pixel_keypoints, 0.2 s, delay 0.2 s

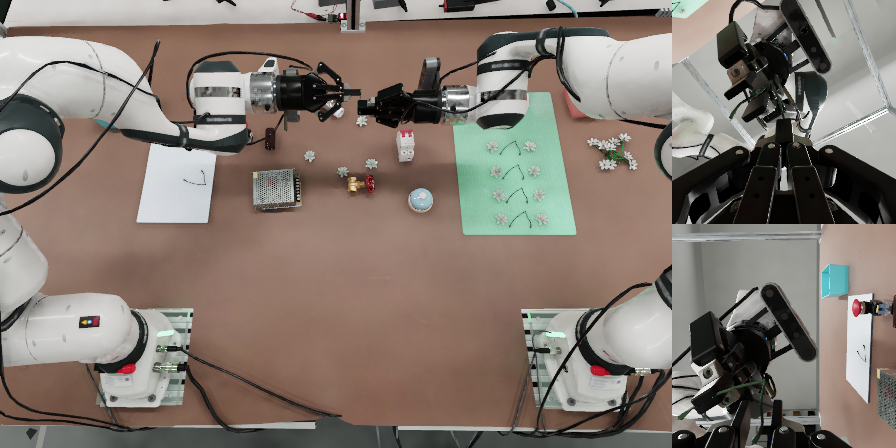R 62 -265 915, -100 0 4, 3 36 93, 20. L 43 -290 884, 100 0 -3, -1 -98 -21, 3. Camera 1032, -3 -33 -94

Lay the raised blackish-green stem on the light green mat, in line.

R579326502527319501527335501 L465305500519299501519311499
